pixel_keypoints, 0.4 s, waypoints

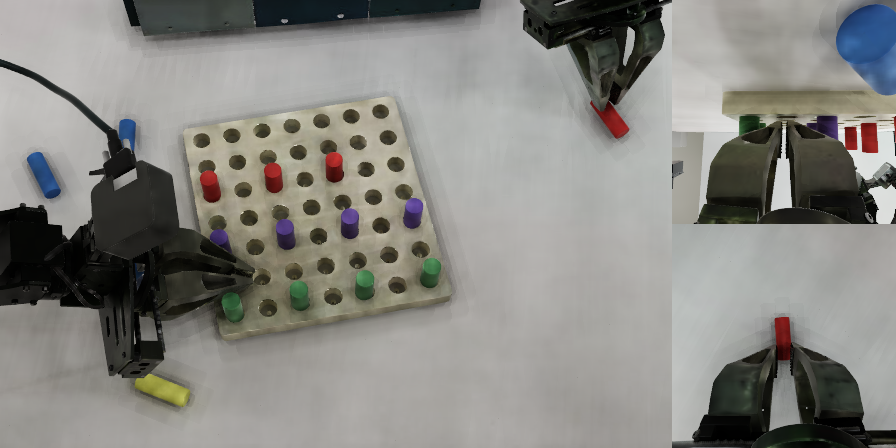R 227 -110 792, 11 72 68, -91 35 -21, 10. L -77 41 724, 82 9 57, -19 -89 41, 2. Camera 702, 0 -42 -91

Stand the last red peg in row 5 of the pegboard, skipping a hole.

R857124390803292422788307417 L250572506395567510400613507
